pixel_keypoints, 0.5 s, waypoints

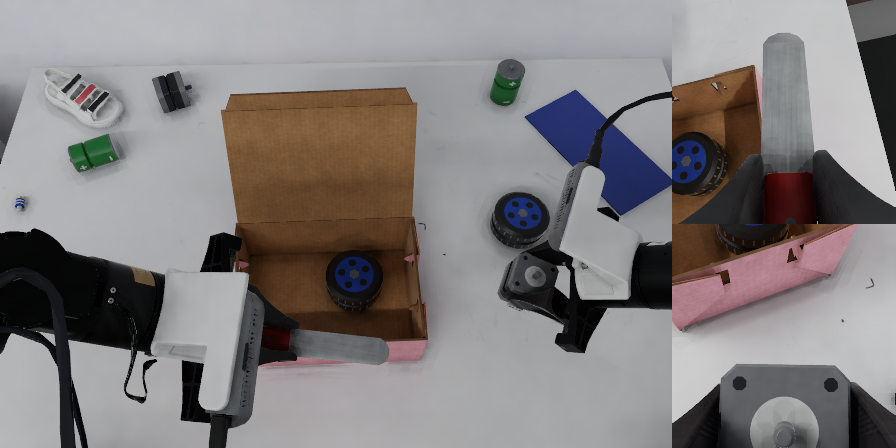R 201 59 624, -55 11 83, 39 -84 37, 43. L -50 99 516, 71 28 65, -8 94 -32, 20. Camera 706, -2 -49 -87

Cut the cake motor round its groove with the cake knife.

R836511570729529582737509556 L316632500440689506444654494
